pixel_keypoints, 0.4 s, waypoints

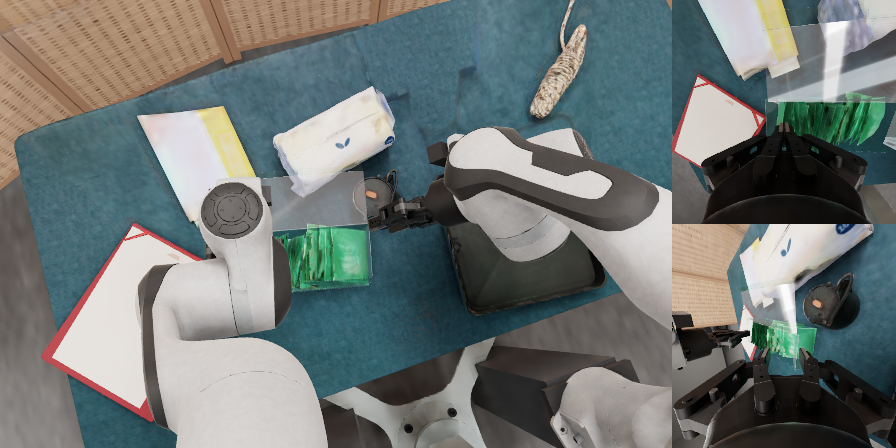R 85 0 885, -70 27 66, 70 6 71, 45. L -151 55 914, -11 22 97, 99 -6 12, 1. Camera 1022, 0 -20 -98

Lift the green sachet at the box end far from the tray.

R639443503563476421566487439 L403529500417546500408547501
